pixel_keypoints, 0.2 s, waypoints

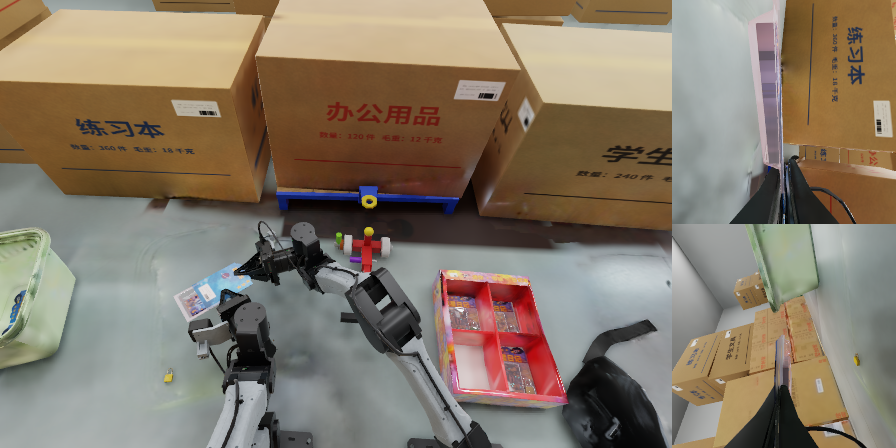R -238 119 831, -95 24 -19, 8 80 60, 2. L -253 164 772, -59 -47 66, -7 -79 -61, 6. Camera 863, 1 -62 -79

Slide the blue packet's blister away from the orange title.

R453552502404567505407573500 L408666496384610497386618492
